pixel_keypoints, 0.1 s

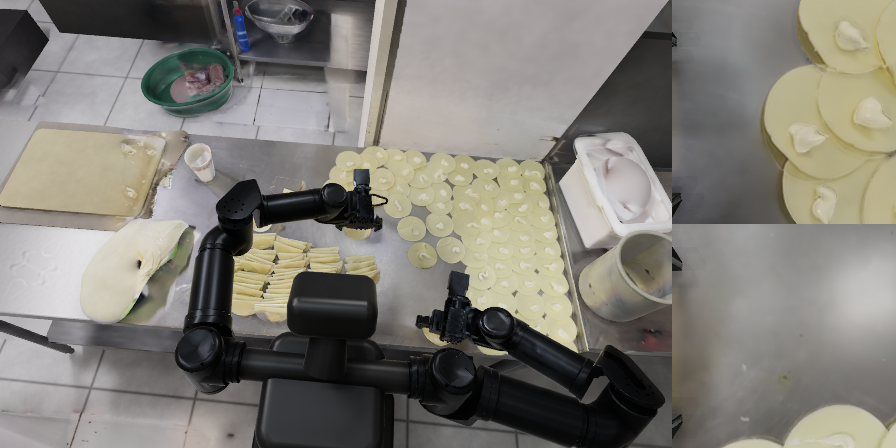R 284 294 1147, 1 38 93, 96 25 -11, 97. L 69 13 1289, -1 32 95, 100 3 0, 98. Camera 1148, 2 -47 -88

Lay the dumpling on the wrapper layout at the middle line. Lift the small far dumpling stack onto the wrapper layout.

R612647495580648496624666495 L524486496542506497501504497
